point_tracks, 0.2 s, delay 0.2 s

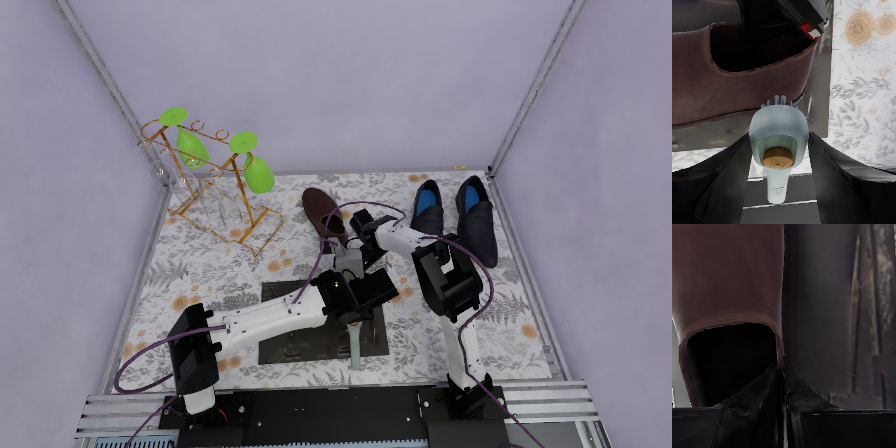R 15 193 989, -69 66 29, 3 -38 93, 3. L 40 201 860, 9 4 100, 99 -9 -8, 43. Camera 973, 0 -56 -83
0: (373.1, 266.8, 0.954)
1: (341.4, 296.3, 0.978)
2: (341.6, 291.6, 1.000)
10: (350.3, 319.2, 0.740)
11: (365.8, 307.1, 0.857)
12: (339.7, 309.0, 0.862)

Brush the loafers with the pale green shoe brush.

0: (373.7, 268.7, 0.954)
1: (342.8, 298.4, 0.981)
2: (343.1, 294.4, 0.999)
10: (361.6, 318.7, 0.790)
11: (364.8, 304.8, 0.909)
12: (357.0, 305.6, 0.910)
